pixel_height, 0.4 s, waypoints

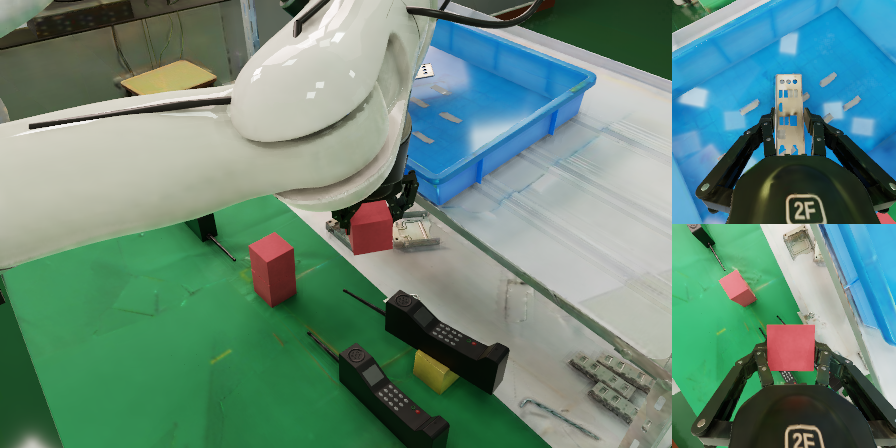R 45 549 662, -1 93 36, 98 -6 18, 60. L 103 465 1016, 74 66 9, 4 9 -100, 46. Camera 817, 0 64 77, 100 1 0

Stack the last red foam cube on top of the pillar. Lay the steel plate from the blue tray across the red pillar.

R316228190496446505487 L392072352500500500488
